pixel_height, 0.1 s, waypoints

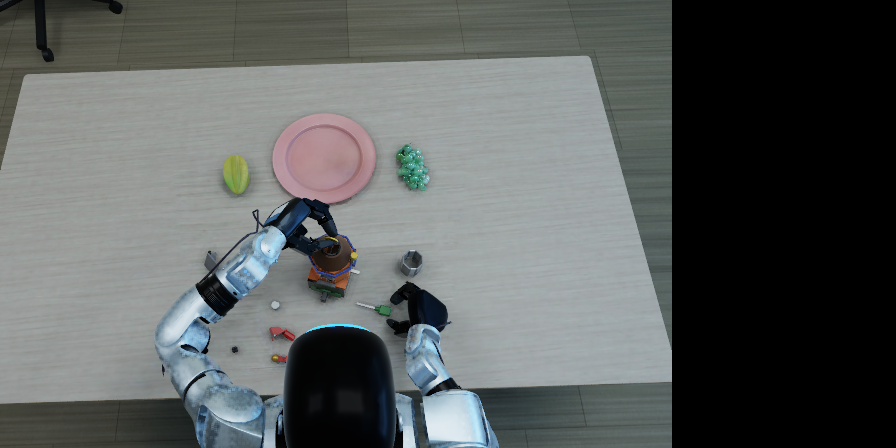R 106 1060 240, -77 60 21, 26 0 97, 32, tips -52 63 120, -51 101 127, -62 41 42. L -24 876 333, 75 61 -24, 28 2 96, 7, tips 4 82 128, 4 92 126, 45 43 58. Camera 1082, -1 92 38, 100 1 0

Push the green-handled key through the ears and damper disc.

R386311010500500499468t500503500i501497499 L330239206501501501493t500500500i500500500
